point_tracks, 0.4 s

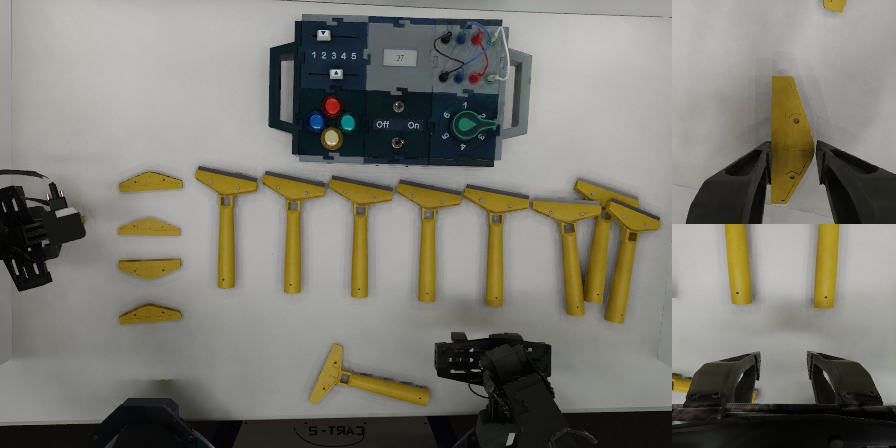R 211 175 777, 0 -7 100, 100 2 0, 44. L -466 15 843, 1 -8 100, 24 97 8, 29. Camera 875, -1 8 -100
0: (500.9, 367.3, 0.658)
1: (454.7, 339.2, 0.778)
2: (497.0, 340.0, 0.777)
10: (3.6, 241.7, 0.724)
11: (56.0, 247.5, 0.845)
12: (47.4, 218.5, 0.841)

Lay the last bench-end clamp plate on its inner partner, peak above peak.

0: (500.9, 367.3, 0.658)
1: (454.5, 339.1, 0.777)
2: (497.1, 339.8, 0.777)
10: (0.0, 241.4, 0.717)
11: (52.1, 243.7, 0.839)
12: (44.8, 219.8, 0.835)
